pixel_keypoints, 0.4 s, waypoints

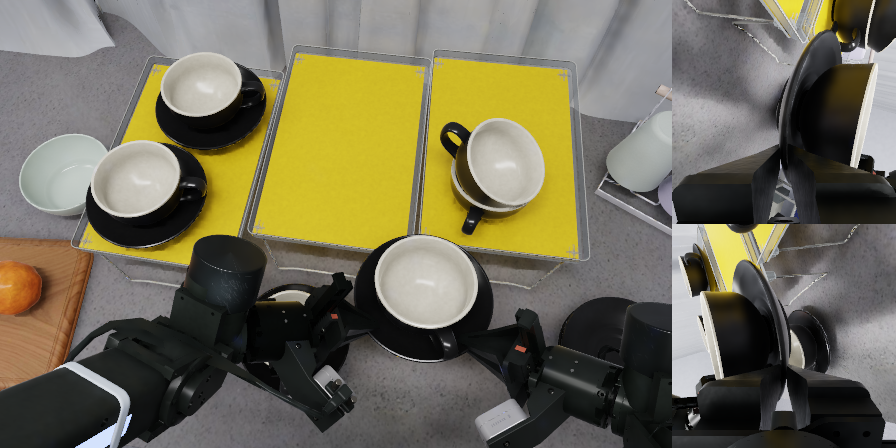R 142 125 566, -72 -18 67, 36 73 58, 5. L 34 109 579, 85 6 52, 45 -61 -66, 6. Camera 752, -2 -43 -90

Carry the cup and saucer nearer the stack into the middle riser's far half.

R655567567557511561562530555 L360479567468485558460500551
